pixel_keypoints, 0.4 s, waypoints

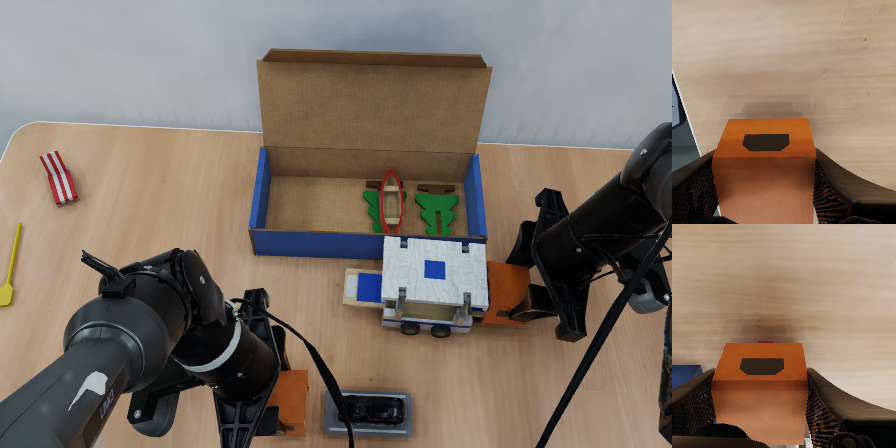R 200 72 677, -32 51 80, -6 83 -56, 53. L -61 174 621, 29 55 78, 4 -83 56, 53. Camera 655, 0 -56 -83

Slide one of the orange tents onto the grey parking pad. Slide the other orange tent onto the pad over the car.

R754517500682580484685619517 L390689500444736481442783519
